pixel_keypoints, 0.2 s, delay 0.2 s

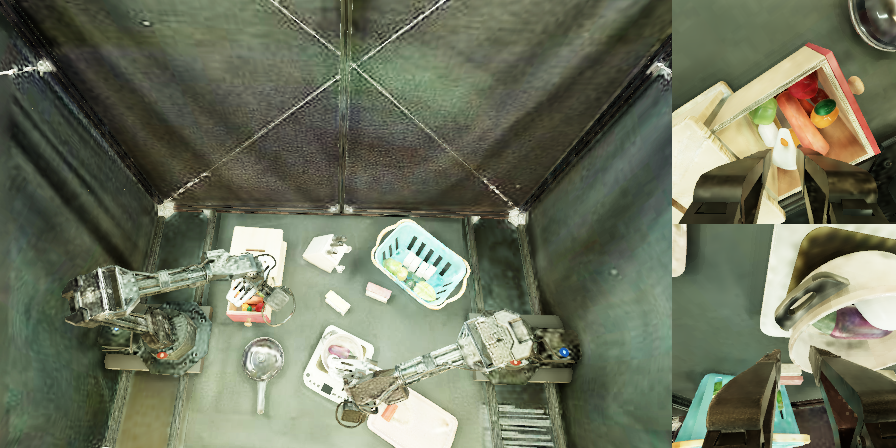R 66 367 1113, 8 3 100, -97 -22 8, 23. L -240 181 1176, -15 39 91, -57 71 -40, 20. Camera 1259, 0 -43 -90

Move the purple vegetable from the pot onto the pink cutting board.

R524724482531712483515697484 L414578500412602501419589499
